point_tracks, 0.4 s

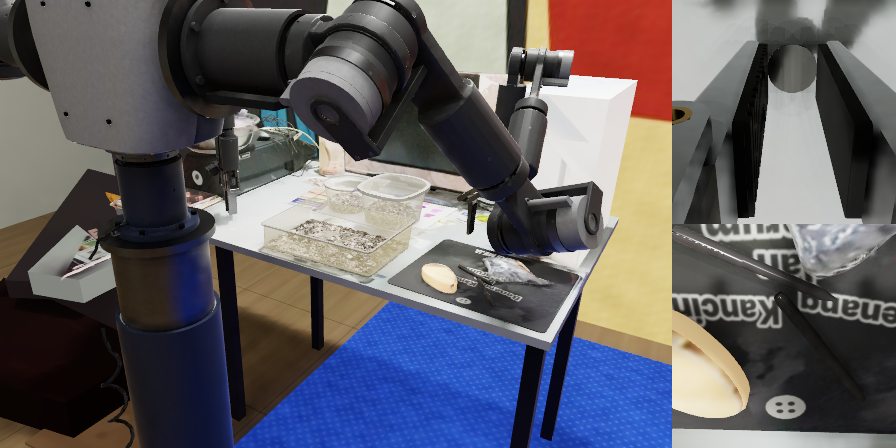R 306 28 1083, -4 93 37, 83 24 -51, 74. L -274 -45 1420, -1 92 39, -46 -35 82, 17. Camera 539, 0 -92 -39
0: (498.2, 180.4, 1.039)
1: (467.0, 232.4, 1.107)
2: (512.8, 244.1, 1.059)
10: (227.9, 162.6, 1.373)
11: (229.1, 204.6, 1.435)
12: (233.4, 209.3, 1.405)

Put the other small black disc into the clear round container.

0: (496.8, 180.3, 1.040)
1: (465.7, 232.2, 1.108)
2: (511.4, 244.0, 1.060)
10: (227.5, 154.3, 1.364)
11: (228.9, 196.9, 1.426)
12: (233.2, 201.3, 1.396)
